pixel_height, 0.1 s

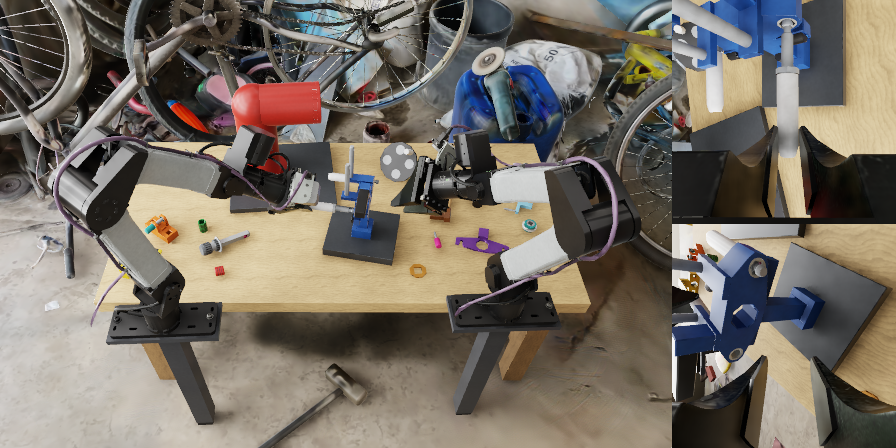R 146 862 813, -70 54 46, 68 70 21, 38. L -53 852 801, 82 54 16, -17 50 -85, 18. Camera 1402, 0 75 66, 100 0 0

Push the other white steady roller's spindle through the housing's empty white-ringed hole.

R403203540 L312204548500501500482
